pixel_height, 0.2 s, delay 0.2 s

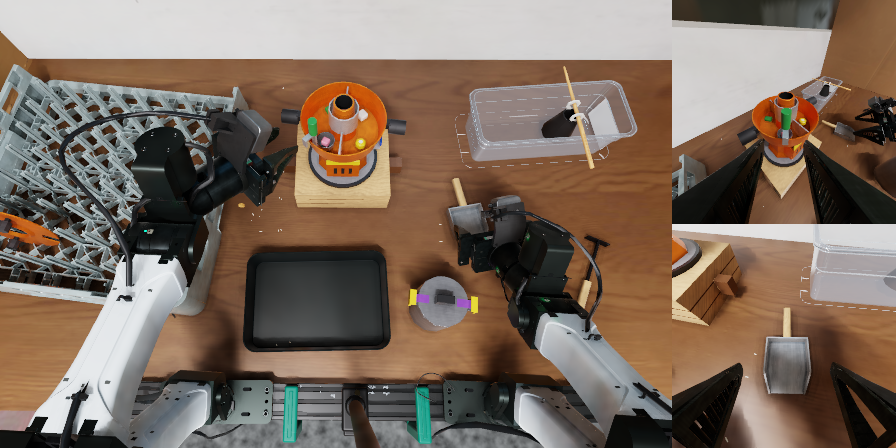R 273 720 247, -15 62 77, 98 0 19, 89. L -83 525 313, 70 26 67, 69 -1 -72, 39. Camera 789, 0 94 33, 100 0 0

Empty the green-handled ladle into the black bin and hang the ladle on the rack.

R481227069500500500501 L298135256500501501496
